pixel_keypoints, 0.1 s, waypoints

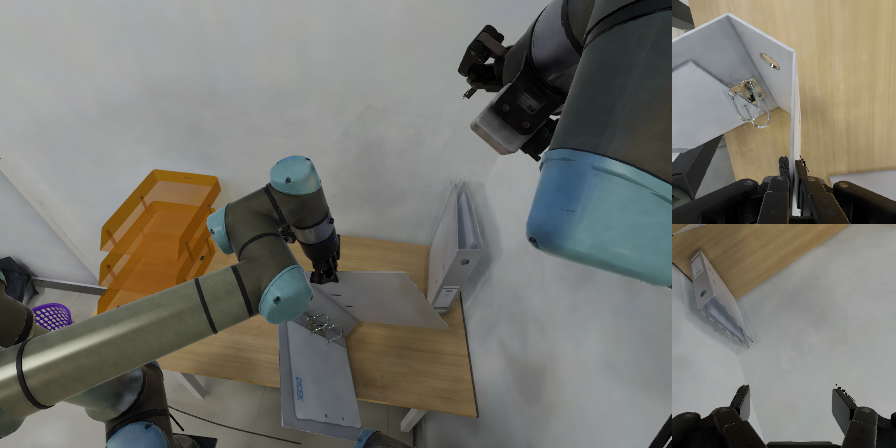R 201 -145 407, 11 -7 99, -76 -65 4, 69. L -6 120 749, 21 64 74, 30 -76 58, 7. Camera 986, 4 -69 -73

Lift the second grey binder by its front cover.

R710269499686360499633296499 L487508495499553491498564495
